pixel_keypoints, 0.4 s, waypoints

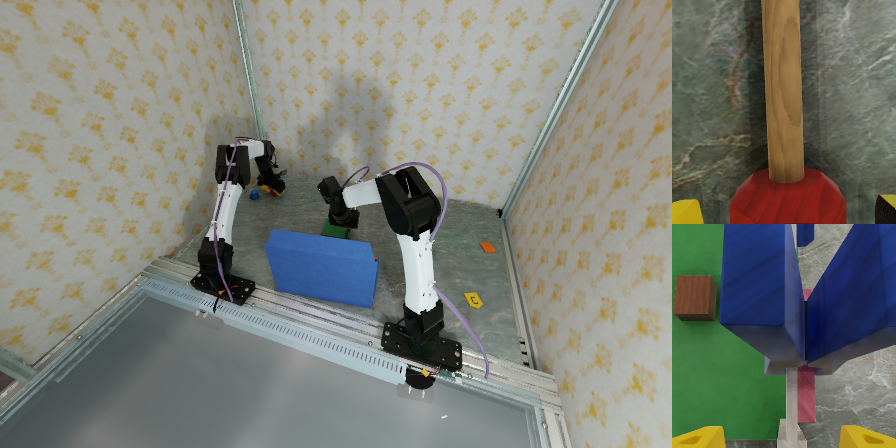R 38 -9 990, 16 21 96, 97 13 -19, 42. L -290 -152 1264, 10 65 75, 88 30 -38, 60. Camera 710, 0 -77 -64

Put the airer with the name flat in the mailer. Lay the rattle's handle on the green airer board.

R506484500508496496513497504 L431421500442453506435450494
